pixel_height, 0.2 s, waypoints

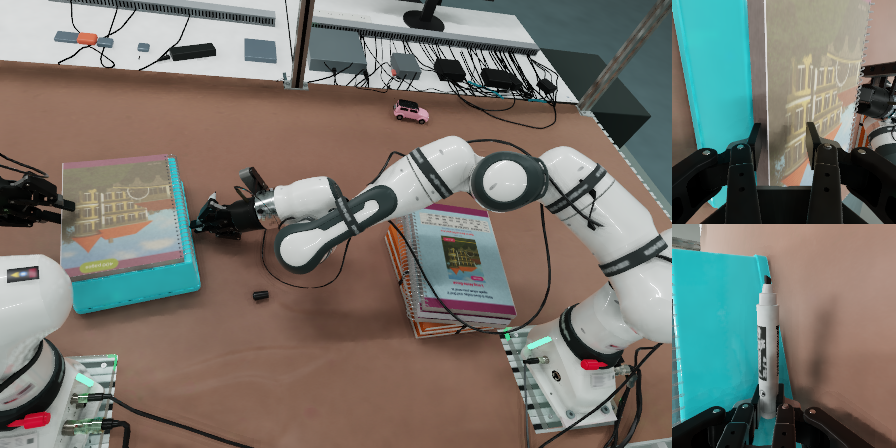R -177 830 589, -85 52 3, 52 85 -3, 16. L -412 726 515, 71 65 27, 61 -76 22, 41. Camera 865, 15 78 61, 98 -18 0

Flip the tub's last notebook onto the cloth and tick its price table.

R193224036501502502484 L078211138499501499499
